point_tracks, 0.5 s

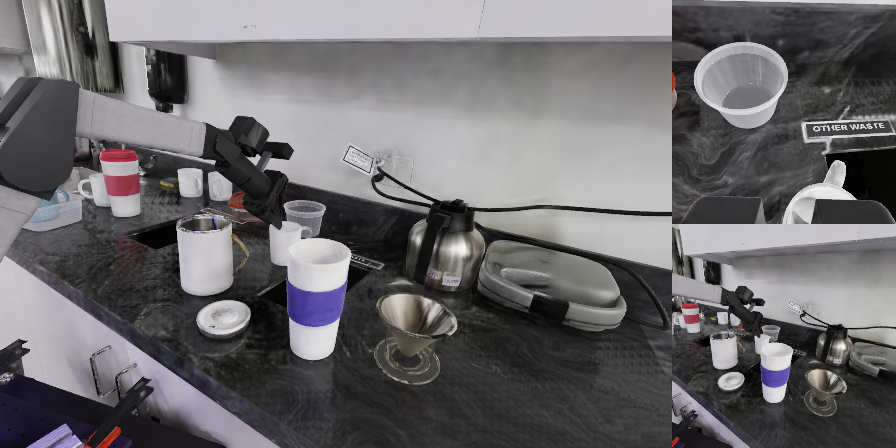R -137 3 756, 45 45 77, 80 19 -58, 6. Camera 348, 8 -94 -34
0: (240.9, 198.7, 0.663)
1: (272.2, 224.1, 0.763)
2: (280.1, 226.3, 0.748)

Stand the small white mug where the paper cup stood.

0: (220.7, 159.2, 0.626)
1: (253.8, 190.4, 0.729)
2: (260.6, 191.4, 0.719)
